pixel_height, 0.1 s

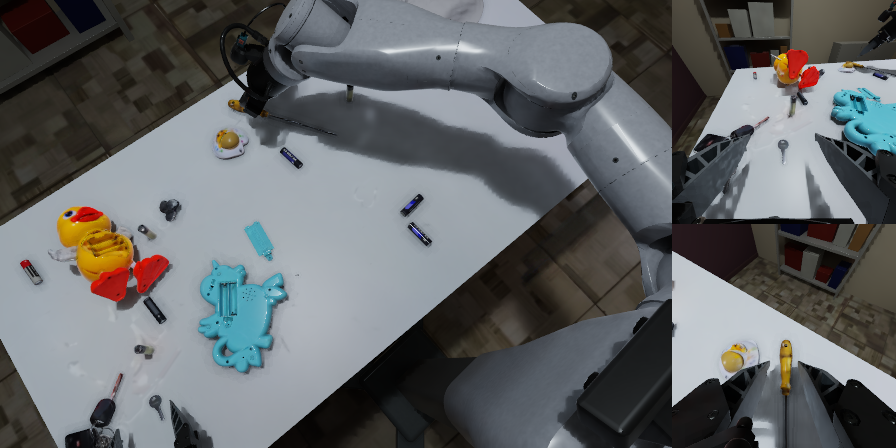R -164 689 470, -55 82 16, 30 1 95, 33. L -275 693 -85, -41 52 75, 88 0 48, 81. Camera 747, 0 95 31, 100 0 0

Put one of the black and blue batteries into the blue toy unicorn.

R245090074501500500501 L148423054500500500501
